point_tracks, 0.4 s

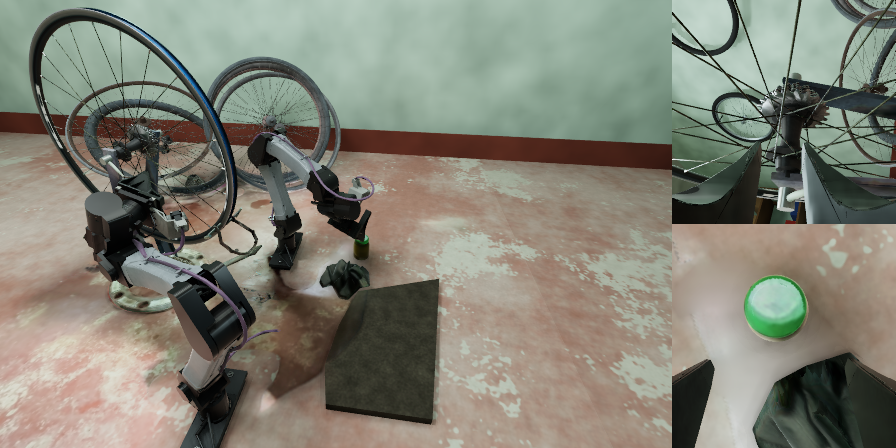R 59 27 1231, 57 28 77, 66 39 -64, 86. L -432 -99 829, 28 -64 71, -22 68 70, 26. Camera 817, 0 -84 -54
0: (333.0, 222.0, 1.139)
1: (342.9, 225.7, 1.265)
2: (364.7, 238.4, 1.198)
10: (109.0, 213.6, 0.743)
11: (148.4, 188.4, 0.845)
12: (145.5, 173.0, 0.813)

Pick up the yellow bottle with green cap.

0: (333.3, 221.9, 1.146)
1: (343.0, 223.3, 1.273)
2: (365.2, 236.2, 1.208)
10: (109.0, 213.5, 0.743)
11: (148.5, 188.4, 0.845)
12: (145.6, 172.9, 0.812)
